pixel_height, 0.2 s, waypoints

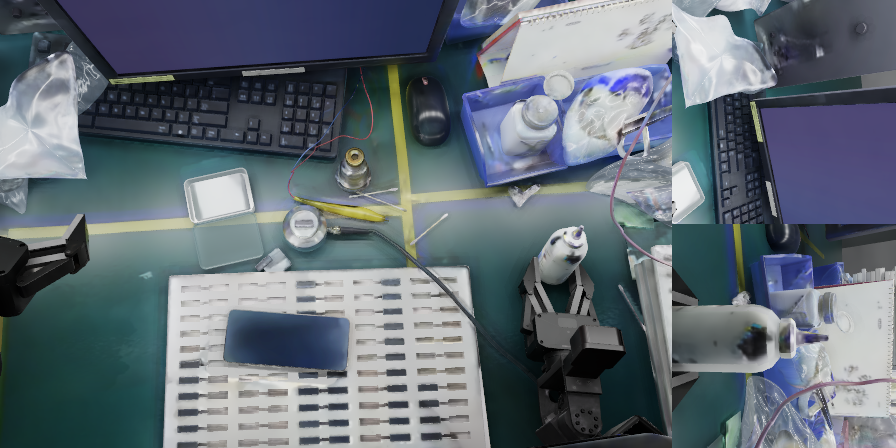R 292 830 143, 8 29 95, 100 -1 -8, 47. L -305 610 171, 12 58 81, 99 2 -17, 107. Camera 848, 0 97 24, 100 0 0

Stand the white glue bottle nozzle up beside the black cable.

R552271014500500500484
